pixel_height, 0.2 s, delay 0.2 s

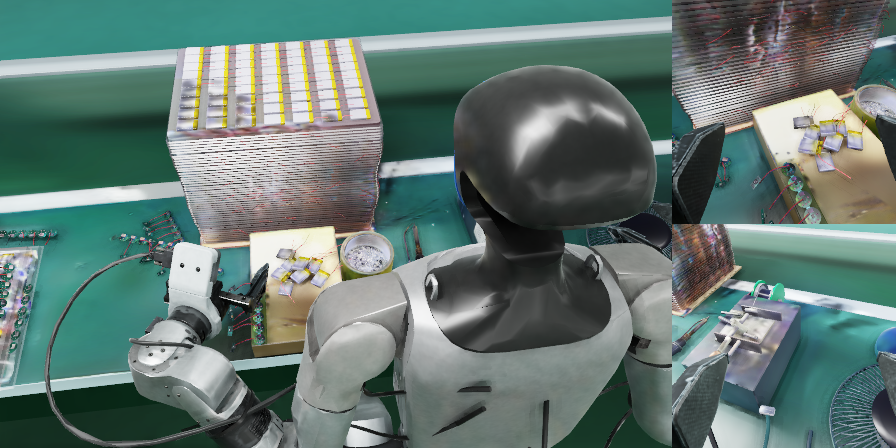R 420 542 435, -46 29 84, 88 4 47, 82. L -136 553 368, 29 27 92, 96 -3 -29, 82. Camera 723, 0 79 62, 100 0 0

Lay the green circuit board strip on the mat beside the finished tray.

L237270153482487505472
